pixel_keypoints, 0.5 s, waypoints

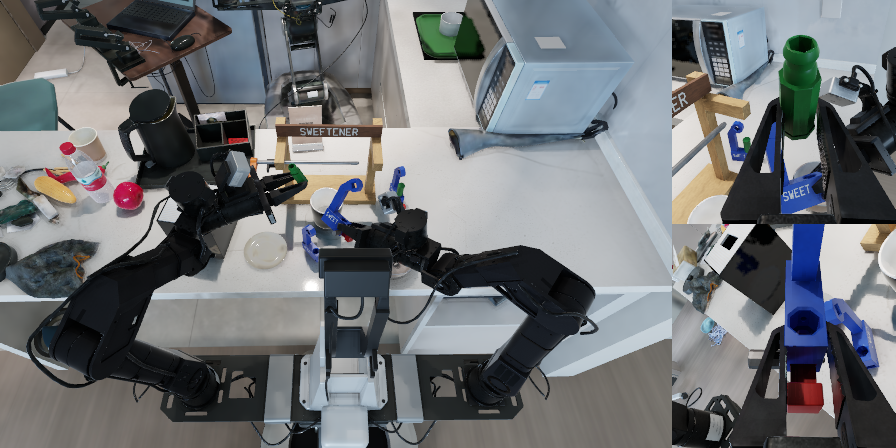R 20 5 825, -78 -32 53, 58 -9 81, 21. L -71 -79 687, 92 -38 13, 39 78 -49, 18. Camera 904, 1 -55 -84

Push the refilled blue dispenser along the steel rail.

R558528494507497493508505473 L399471500463440506460428493
